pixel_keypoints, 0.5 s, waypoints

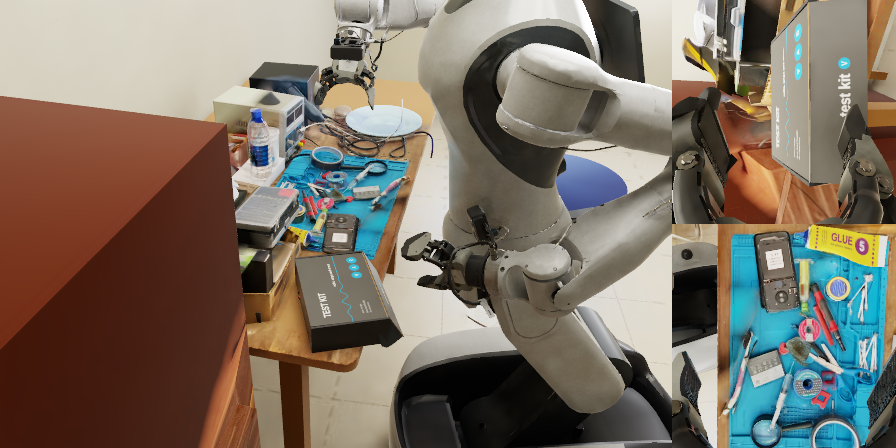R 15 -255 1379, -15 98 -11, -97 -12 19, 121. L 143 72 1130, -80 -7 60, 36 74 57, 76. Camera 786, 0 -84 -54

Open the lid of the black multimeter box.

R515252500 L631642538573632526574577531
